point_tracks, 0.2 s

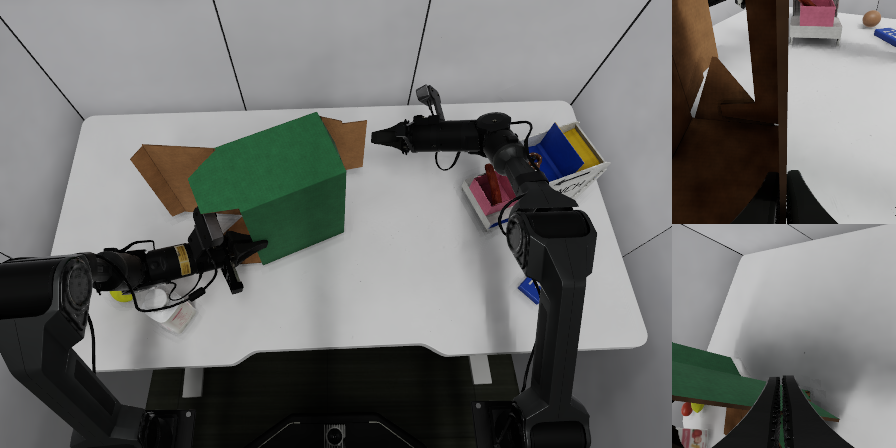R 85 -174 900, -89 -6 44, 44 -1 90, 0. L -140 34 833, 86 -20 47, 41 82 -39, 2. Camera 880, 0 -42 -91
0: (438.1, 135.7, 0.847)
1: (376.6, 136.3, 0.891)
2: (380.2, 137.9, 0.909)
10: (195.0, 257.7, 0.776)
11: (262.3, 247.6, 0.829)
12: (258.1, 237.4, 0.838)

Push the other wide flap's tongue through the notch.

0: (429.1, 133.4, 0.853)
1: (368.5, 135.0, 0.898)
2: (372.3, 136.7, 0.916)
10: (195.0, 257.8, 0.776)
11: (262.0, 247.0, 0.829)
12: (258.3, 237.9, 0.837)
